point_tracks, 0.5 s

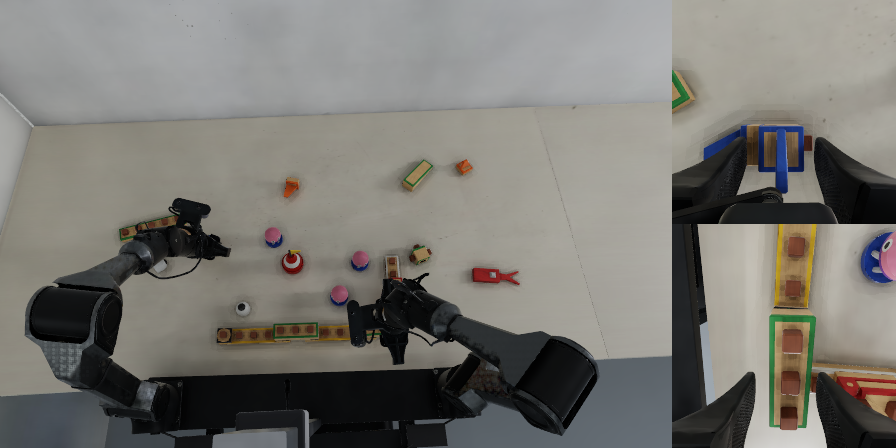R 109 217 926, -2 40 92, -9 -92 39, 45. L -305 44 1029, 9 5 99, 96 25 -10, 51. Camera 1013, 1 -40 -92
0: (396.0, 315.1, 0.815)
1: (389.6, 342.7, 0.913)
2: (385.5, 311.4, 0.938)
10: (183.5, 242.7, 0.910)
11: (220.1, 246.7, 1.025)
12: (192.0, 238.9, 1.033)

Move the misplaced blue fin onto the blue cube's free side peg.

0: (398.6, 312.1, 0.788)
1: (391.6, 340.9, 0.885)
2: (387.5, 308.2, 0.911)
10: (184.2, 242.3, 0.910)
11: (210.7, 243.1, 1.028)
12: (202.7, 241.0, 1.030)
